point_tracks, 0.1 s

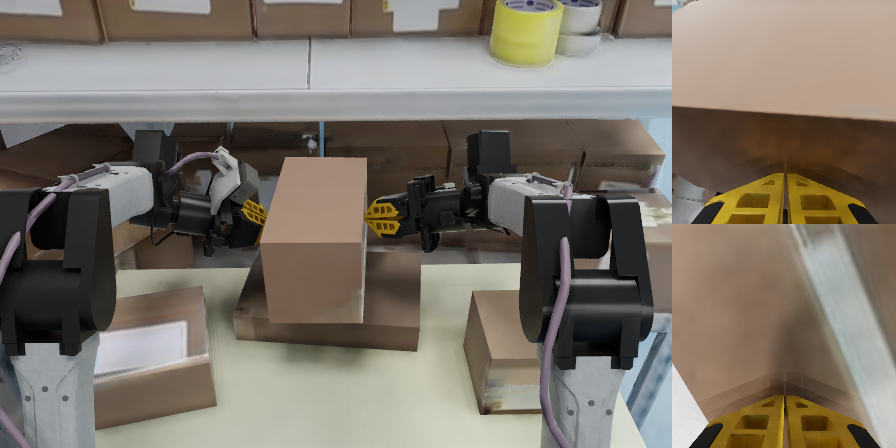R 55 -10 902, -91 7 40, 13 98 14, 0. L -102 1 914, 90 15 41, 20 69 -69, 0. Camera 740, 0 -80 -60
0: (455.9, 210.7, 0.854)
1: (372.9, 210.3, 0.901)
2: (374.6, 223.9, 0.904)
10: (184.7, 212.1, 0.866)
11: (267.4, 229.5, 0.907)
12: (265.7, 220.1, 0.921)

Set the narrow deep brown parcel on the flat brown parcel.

0: (453.9, 215.0, 0.872)
1: (370.6, 212.8, 0.910)
2: (372.2, 226.1, 0.914)
10: (210.6, 204.8, 0.889)
11: (292.3, 220.6, 0.919)
12: (291.5, 210.4, 0.932)
